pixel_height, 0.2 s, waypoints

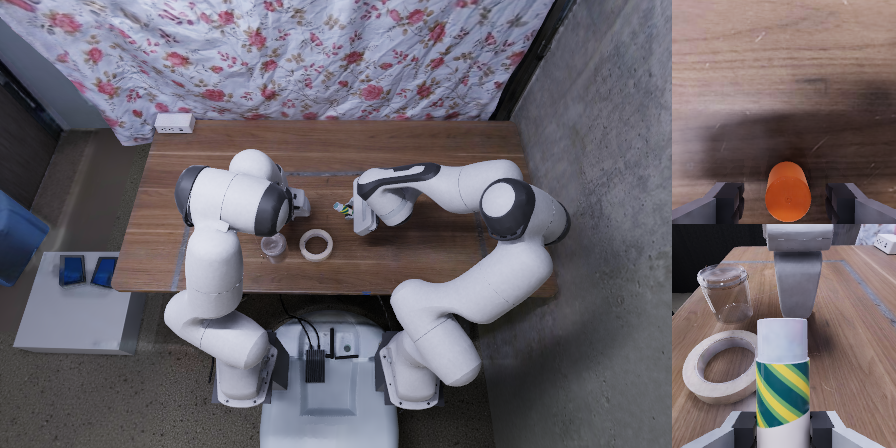R 32 1150 636, -71 70 1, 1 0 100, 26. L -198 1223 654, 1 100 0, 100 -1 -1, 46. Camera 1257, -1 89 46, 100 1 0

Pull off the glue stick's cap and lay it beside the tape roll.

R349211107500500500489 L282215051500500501499
